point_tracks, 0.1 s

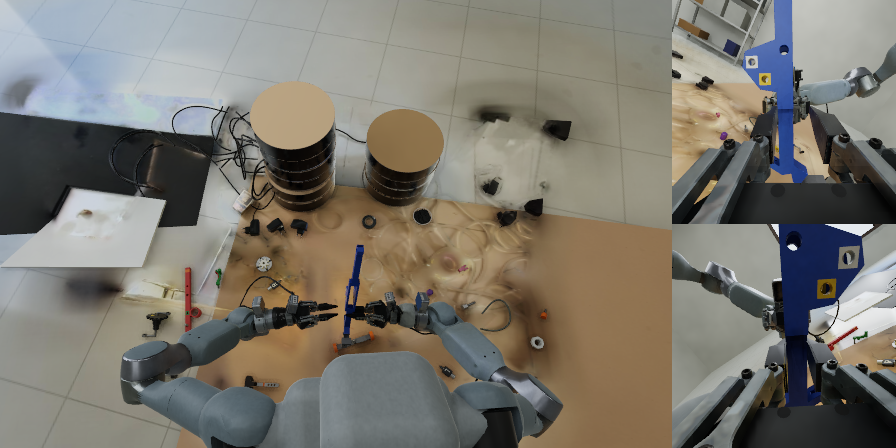R 41 280 1205, -100 -6 -7, -2 -59 81, 18. L -5 269 1186, 99 -15 -7, 4 60 -80, 30. Camera 1517, 0 -40 -92
0: (386.5, 314.3, 1.214)
1: (349.2, 317.4, 1.190)
2: (348.6, 308.1, 1.221)
10: (296.4, 315.6, 1.194)
11: (334.6, 317.0, 1.166)
12: (334.1, 304.4, 1.206)

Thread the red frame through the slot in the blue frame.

0: (390.4, 314.2, 1.210)
1: (352.4, 315.1, 1.207)
2: (352.5, 310.3, 1.223)
10: (284.3, 317.3, 1.198)
11: (322.2, 318.3, 1.171)
12: (321.9, 305.7, 1.212)
